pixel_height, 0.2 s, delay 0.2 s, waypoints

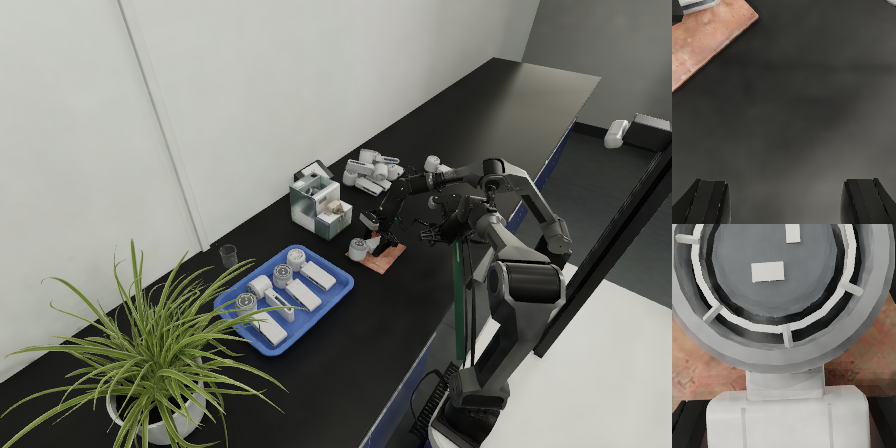R 113 822 865, -41 87 -27, -54 1 84, 44. L 284 679 737, -8 86 50, 99 0 17, 40. Camera 842, 0 64 77, 100 0 0

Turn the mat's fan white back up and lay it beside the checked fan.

R374237062490519496456 L441242163499501500499
